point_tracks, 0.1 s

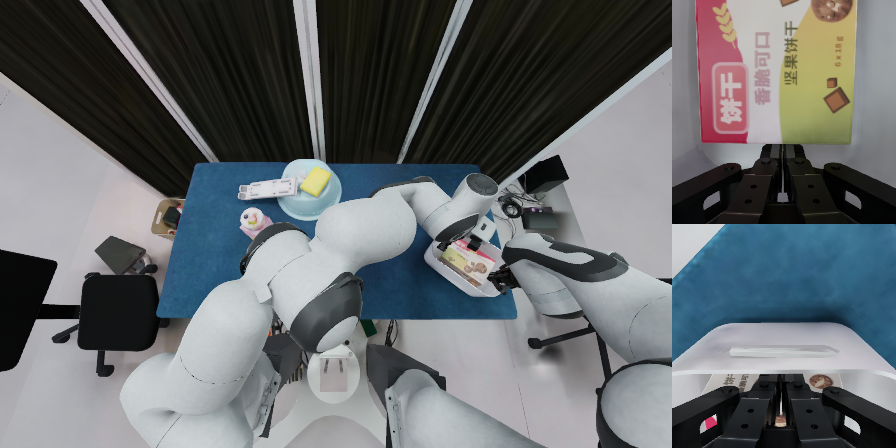R 501 169 783, -15 25 96, -64 71 -29, 1. L 368 68 827, 13 48 87, -63 72 -30, 1. Camera 858, 0 -36 -93
0: (525.8, 275.0, 0.668)
1: (493.8, 274.3, 0.786)
2: (490.8, 279.5, 0.780)
10: (455.1, 227.5, 0.723)
11: (443.2, 246.4, 0.824)
12: (446.3, 241.8, 0.830)

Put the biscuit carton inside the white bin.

0: (522.4, 274.1, 0.676)
1: (491.4, 273.3, 0.794)
2: (488.5, 278.3, 0.789)
10: (453.0, 227.7, 0.726)
11: (442.0, 245.7, 0.828)
12: (445.0, 241.3, 0.834)
